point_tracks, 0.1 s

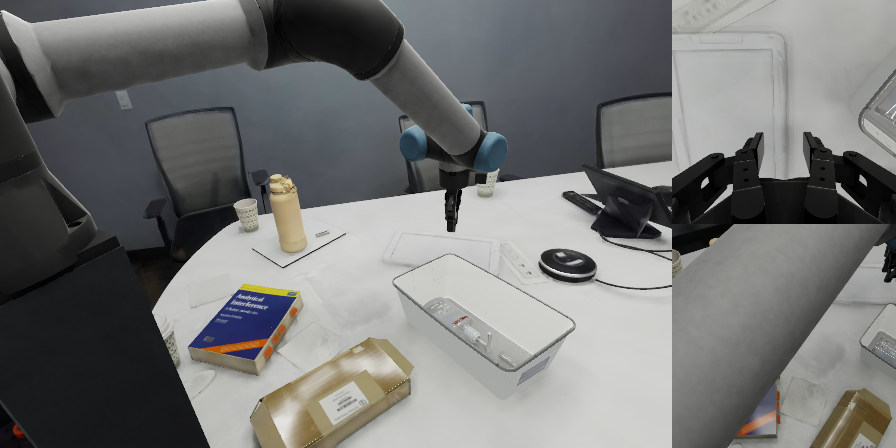R 314 -6 991, 11 88 46, -38 46 -80, 37. Camera 645, -11 -88 -46
0: (453.9, 180.0, 0.936)
1: (453.9, 217.0, 1.014)
2: (451.1, 226.7, 0.969)

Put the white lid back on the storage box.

0: (442.7, 208.7, 0.995)
1: (443.2, 241.8, 1.072)
2: (440.1, 252.0, 1.026)
